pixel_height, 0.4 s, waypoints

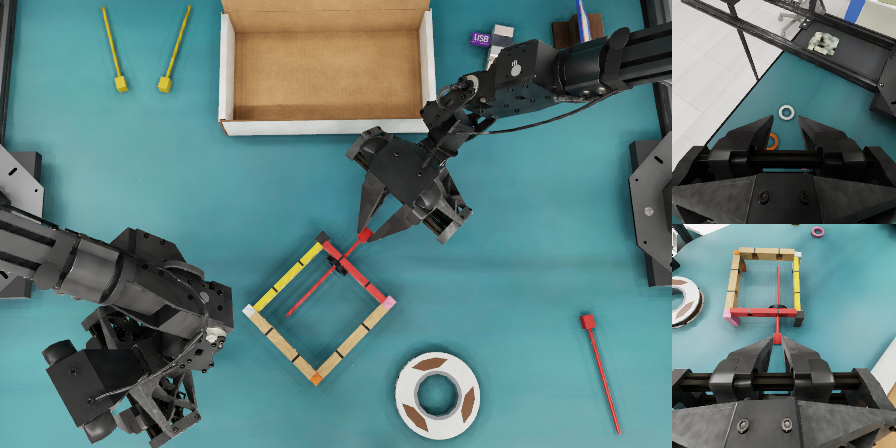R 40 722 149, -53 65 -55, -72 0 70, 11. L -252 696 -48, -66 63 -42, -55 -2 84, 36. Camera 766, 0 98 21, 100 0 0

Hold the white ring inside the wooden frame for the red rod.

R371229044500500500489 L098407042489503514499
